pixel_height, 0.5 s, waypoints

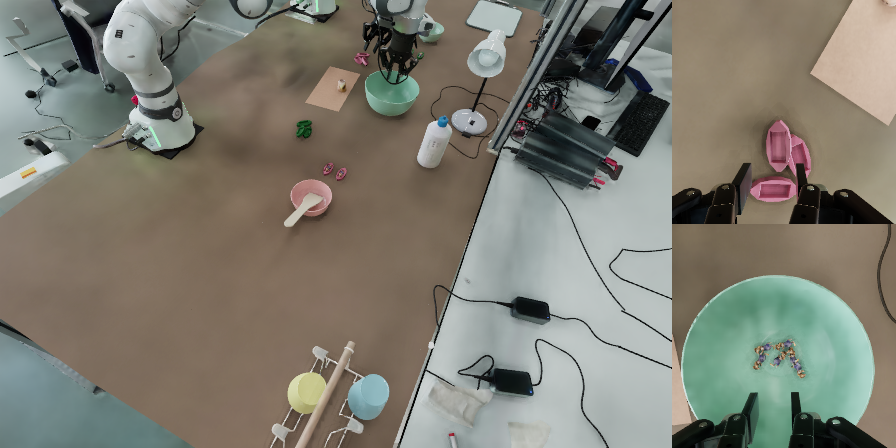R 250 742 1145, -2 100 1, 89 2 -45, 31. L 197 824 1472, -30 95 -4, -93 -30 -19, 40. Camera 883, 5 82 57, 100 -6 0

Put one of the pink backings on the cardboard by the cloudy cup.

R395078141499498498501 L370050057498501500501
